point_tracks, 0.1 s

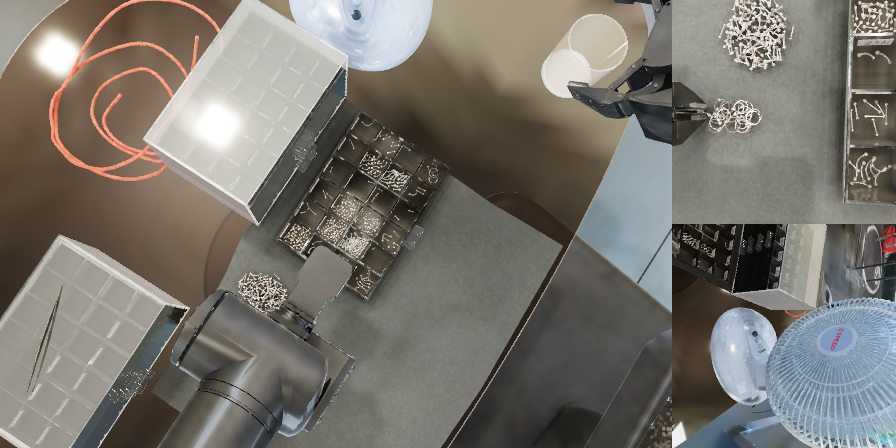R 252 -193 783, -74 -28 61, 42 -90 11, 105. L -70 167 949, -1 15 99, 84 54 -8, 1. Camera 976, 0 -16 -99
0: (697.8, 55.0, 0.709)
1: (555.0, 91.8, 0.776)
2: (601.6, -12.9, 0.789)
10: (273.7, 358.5, 0.830)
11: (287.7, 360.7, 0.948)
12: (274.1, 351.6, 0.950)

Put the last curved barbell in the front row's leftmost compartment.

0: (697.8, 54.7, 0.709)
1: (554.9, 91.4, 0.776)
2: (601.6, -13.2, 0.789)
10: (274.7, 360.8, 0.830)
11: (288.6, 362.9, 0.948)
12: (275.4, 354.1, 0.949)
